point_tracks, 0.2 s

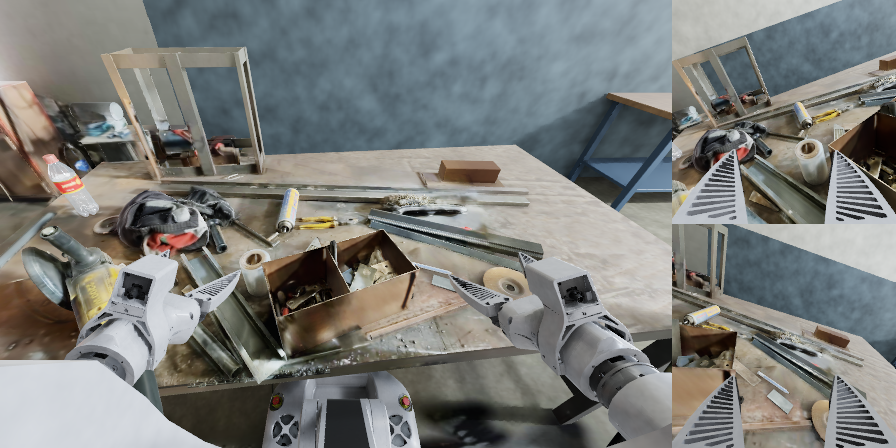R 279 85 501, -1 -29 96, 94 -32 -9, 119. L -248 79 503, -3 -30 95, 95 30 12, 119. Base. Camera 620, 1 -78 -63
0: (533.1, 307.7, 0.386)
1: (450.5, 281.3, 0.507)
2: (524.9, 258.3, 0.495)
10: (165.2, 304.4, 0.388)
11: (239.3, 277.0, 0.511)
12: (163.9, 256.0, 0.494)
base: (0.000, 0.000, 0.000)

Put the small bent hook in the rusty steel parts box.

0: (533.3, 307.7, 0.386)
1: (450.5, 281.3, 0.507)
2: (525.0, 258.3, 0.495)
10: (165.2, 304.4, 0.388)
11: (239.4, 277.0, 0.511)
12: (163.7, 255.9, 0.494)
base: (0.008, -0.001, -0.004)
